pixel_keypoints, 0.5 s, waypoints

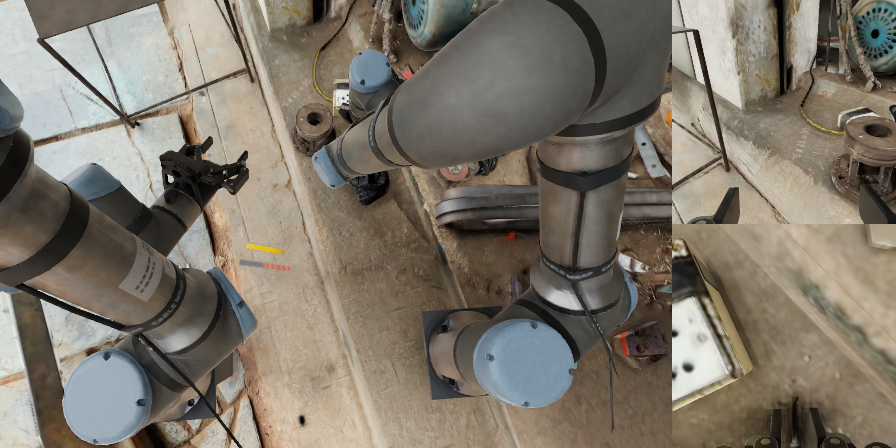R 74 -247 985, 4 9 99, 90 43 -8, 22. L -230 -165 809, 34 -73 59, 92 38 -6, 81. Camera 909, 4 -25 -97

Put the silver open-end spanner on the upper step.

R549296384537328398550335399 L363441500414397500374373500
